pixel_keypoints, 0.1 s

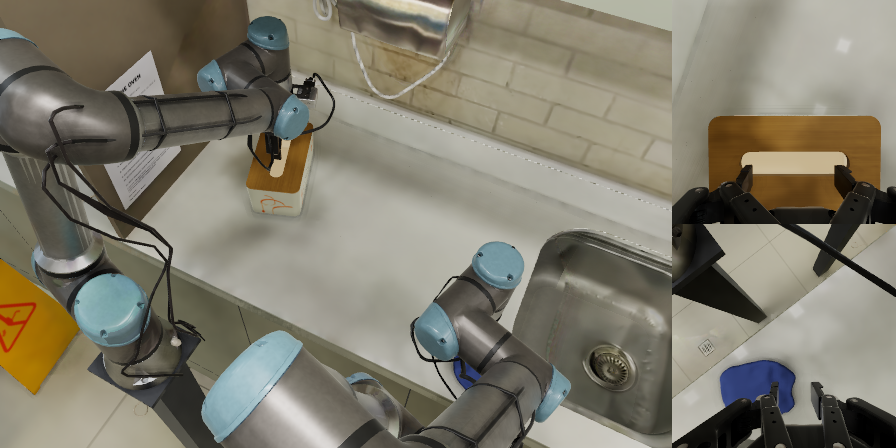R 246 234 1123, 0 56 83, -43 -74 51, 40. L -128 -185 1336, -1 57 82, -14 82 -56, 88. Camera 1125, 0 -57 -82

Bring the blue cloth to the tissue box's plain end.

R638641502634700502617661502 L441325501440408501449357501
